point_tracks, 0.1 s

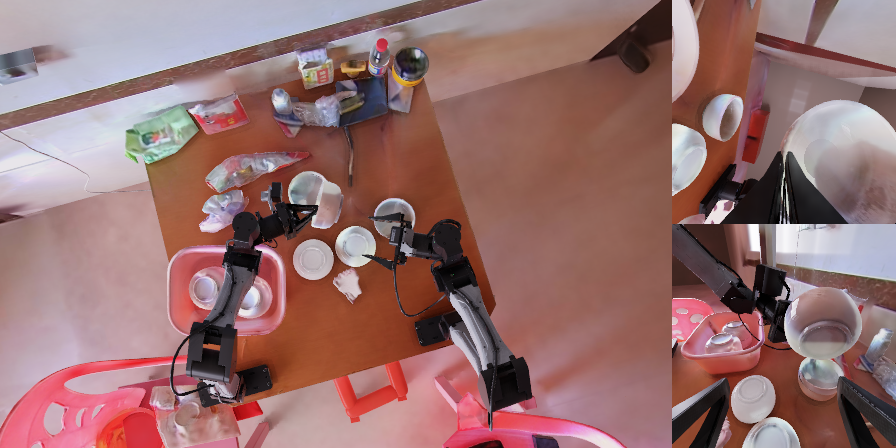R 83 32 1212, -97 -16 16, 16 -99 3, 86. L -55 -35 1279, 91 -38 15, 1 -35 -94, 5. Camera 1461, -1 -7 -100
0: (422.4, 246.0, 1.192)
1: (367.5, 260.0, 1.210)
2: (374.9, 215.3, 1.214)
10: (268.7, 228.3, 1.261)
11: (313.7, 208.0, 1.268)
12: (314.0, 211.7, 1.291)

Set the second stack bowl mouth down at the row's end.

0: (423.2, 246.4, 1.187)
1: (367.2, 257.2, 1.196)
2: (377.2, 212.9, 1.204)
10: (272.3, 238.1, 1.248)
11: (318.3, 218.9, 1.250)
12: (319.1, 222.4, 1.268)
